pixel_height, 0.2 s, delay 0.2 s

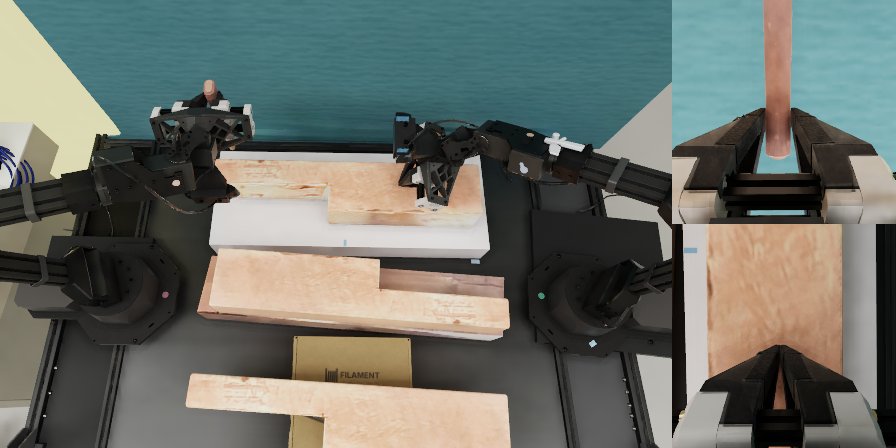R 125 760 373, -50 87 4, 4 -3 100, 0. L -210 632 466, -3 44 90, -100 0 -4, 18. Camera 915, 0 94 35, 100 0 0

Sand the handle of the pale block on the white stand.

R403187138498500495500 L223118239503503500482
